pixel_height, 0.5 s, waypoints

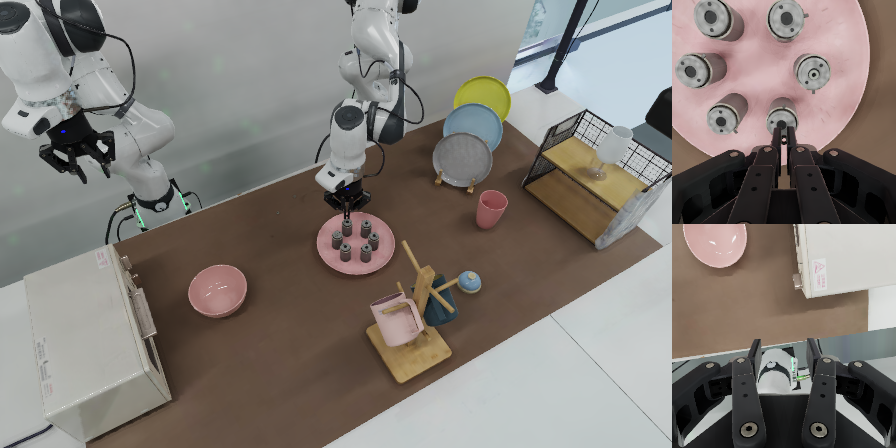R -508 689 691, 0 100 0, -94 0 -34, 44. L 30 1009 852, 0 100 0, -100 0 3, 7. Camera 1100, 0 78 63, 100 0 0

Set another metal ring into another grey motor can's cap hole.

R095175410500502500499 L348215093500501500493
